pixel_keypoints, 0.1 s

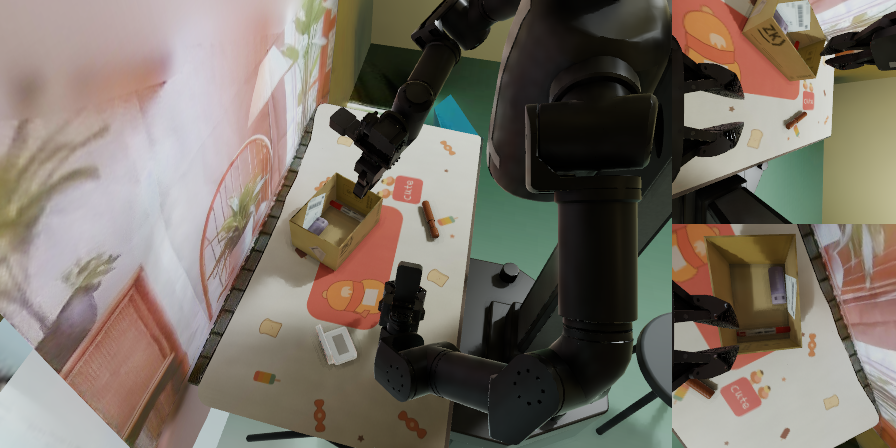R 74 -84 1275, -10 40 91, 65 -67 36, 24. L 160 142 1158, 21 -29 93, 97 19 -15, 34. Camera 1093, 0 -61 -79

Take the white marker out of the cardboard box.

R523426505515464508523448505 L565627500583596500557588500
